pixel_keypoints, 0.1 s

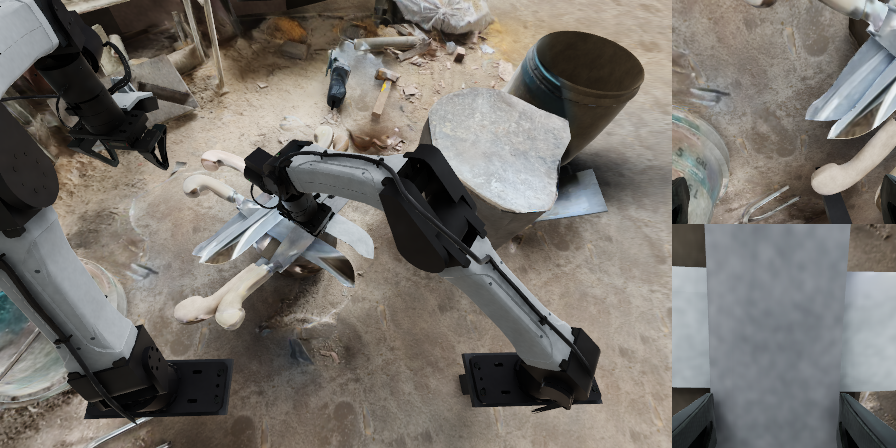R -56 -4 727, 12 31 94, 82 51 -27, 59. L -367 -117 578, 3 54 84, 99 9 -9, 97. Camera 820, 3 -49 -87

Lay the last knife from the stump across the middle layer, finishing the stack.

R465469493474489488487500501 L259323500334409500273403500
